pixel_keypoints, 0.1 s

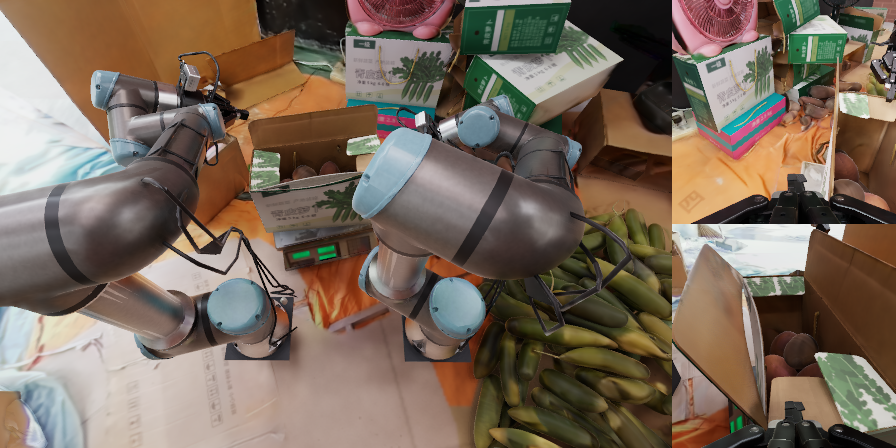R 120 -164 942, -80 26 55, 4 -88 47, 0. L -239 -281 916, 74 -4 67, 44 79 -43, 0. Camera 1128, -2 -47 -88

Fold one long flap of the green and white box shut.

R587382500545414498545401502 L373331515418347514416339514
